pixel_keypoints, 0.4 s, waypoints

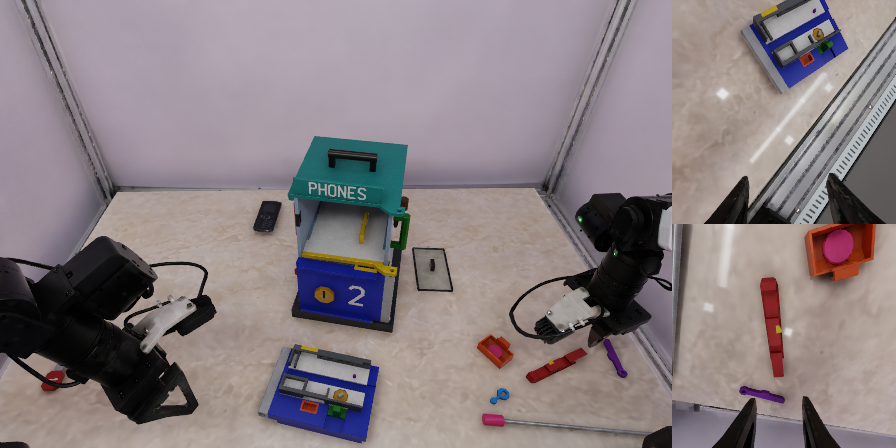R 401 172 695, 2 74 67, -36 -63 69, 34. L -201 211 545, 45 61 65, 67 25 -70, 59. Camera 664, 0 -76 -65

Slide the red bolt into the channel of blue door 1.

R783593529768686519739645523 L267689500357775497329725503
